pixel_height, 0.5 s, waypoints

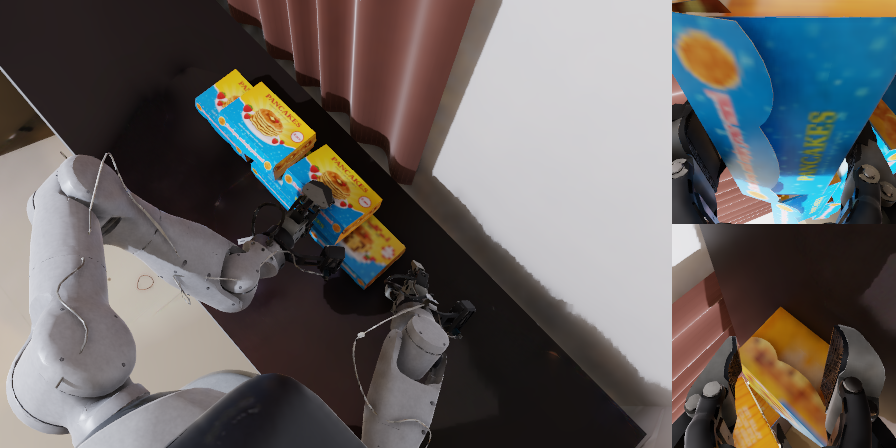R 148 1297 253, 5 73 68, -47 62 -63, 60. L -33 1206 384, 59 35 72, -24 94 -25, 87. Camera 1344, 0 96 27, 100 0 0

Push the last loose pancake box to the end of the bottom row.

R427289056500502500501 L319202139500500500515
